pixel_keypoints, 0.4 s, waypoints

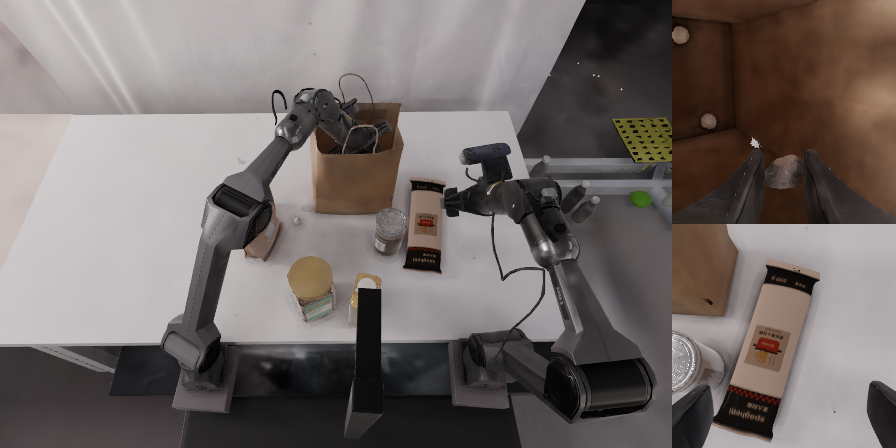R 268 -50 798, -8 -5 100, 99 -12 7, 86. L 90 -159 923, 60 33 73, 80 -33 -51, 20. Camera 900, 0 -51 -86

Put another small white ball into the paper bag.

R661462500609467500657458500 L512373528544408532532417526
